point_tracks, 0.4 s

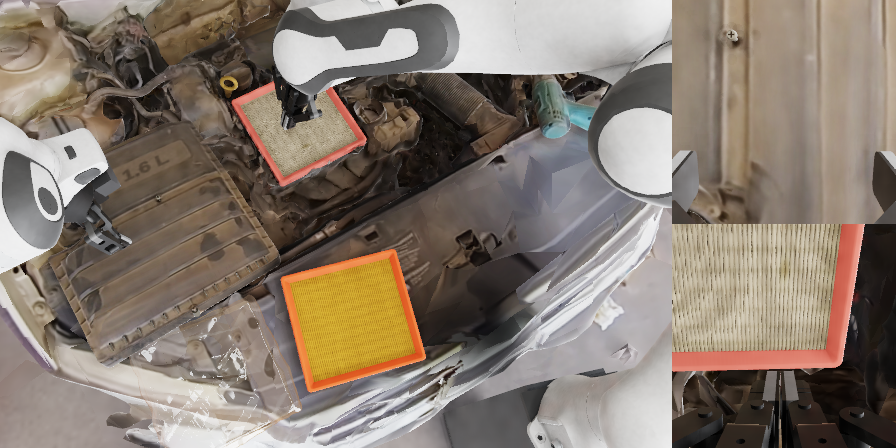R -83 -185 898, -26 51 82, 54 78 -31, 1. L -359 -6 821, 14 28 95, 54 78 -31, 85. Camera 896, 0 -40 -92
0: (303.0, 67.1, 0.800)
1: (285.8, 114.6, 0.902)
2: (292.0, 123.3, 0.895)
10: (64.8, 195.3, 0.707)
11: (126.2, 246.5, 0.804)
12: (100.1, 195.6, 0.837)

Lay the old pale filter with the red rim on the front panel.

0: (321.8, 54.4, 0.809)
1: (301.3, 102.6, 0.910)
2: (307.1, 110.8, 0.904)
10: (97.7, 171.0, 0.725)
11: (153.9, 223.2, 0.823)
12: (126.8, 174.1, 0.855)
